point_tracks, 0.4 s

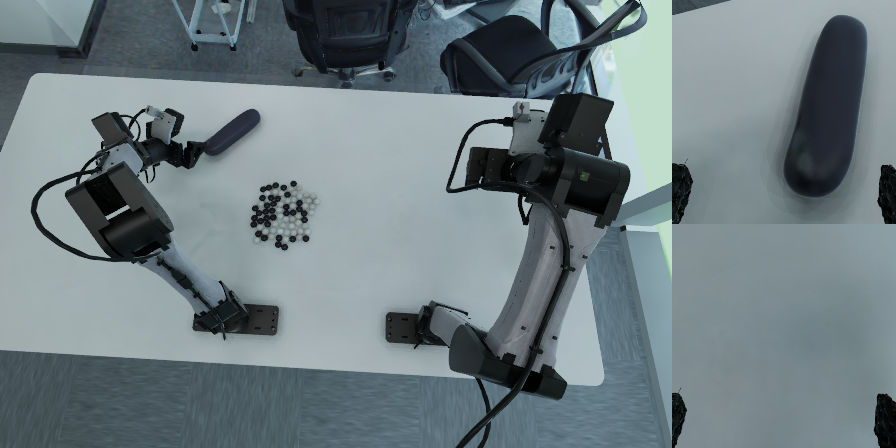R 289 -99 623, 5 -21 98, 100 9 -4, 94. L -387 -225 916, 42 -46 78, 86 47 -18, 93. Camera 886, 1 -31 -95
0: (529.5, 173.8, 0.506)
1: (464.7, 166.6, 0.625)
2: (529.0, 171.7, 0.621)
10: (151.3, 152.1, 0.822)
11: (206.3, 147.9, 0.905)
12: (172.8, 129.6, 0.926)

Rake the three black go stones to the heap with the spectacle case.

0: (529.6, 173.8, 0.506)
1: (464.7, 166.6, 0.625)
2: (529.0, 171.6, 0.621)
10: (149.6, 149.7, 0.801)
11: (206.5, 145.5, 0.882)
12: (172.5, 125.2, 0.902)
